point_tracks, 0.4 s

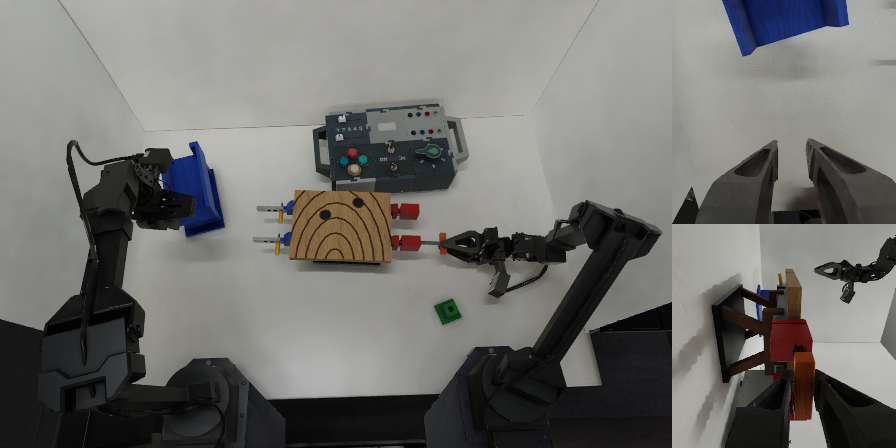R 248 47 966, -100 -3 2, -1 -37 -93, 12. L -339 5 870, 1 39 92, 100 3 -2, 18. Camera 1017, -1 -39 -92
0: (498.2, 246.4, 0.963)
1: (443.4, 246.9, 0.981)
2: (446.6, 242.3, 0.951)
10: (145.9, 200.7, 0.760)
11: (179.6, 226.8, 0.870)
12: (161.1, 226.2, 0.871)

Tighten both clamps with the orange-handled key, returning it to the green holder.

0: (495.9, 246.2, 0.961)
1: (441.6, 245.3, 0.974)
2: (443.5, 242.4, 0.956)
10: (145.9, 200.8, 0.760)
11: (179.6, 226.9, 0.870)
12: (161.2, 226.3, 0.871)
